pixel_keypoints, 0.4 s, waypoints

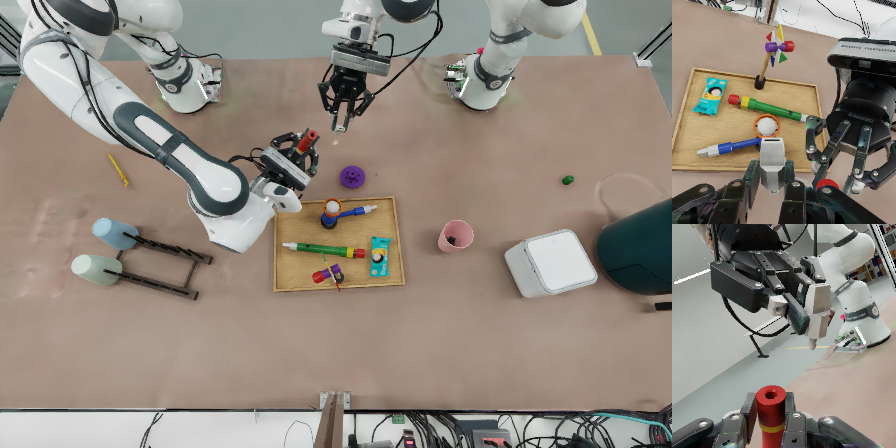R -65 -223 812, 49 -79 37, 76 60 24, 24. L 7 -237 763, -20 85 49, -97 -8 -25, 21. Camera 933, -2 -34 -94

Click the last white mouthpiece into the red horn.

R449421498471366503477374496 L495263481481347462489349456
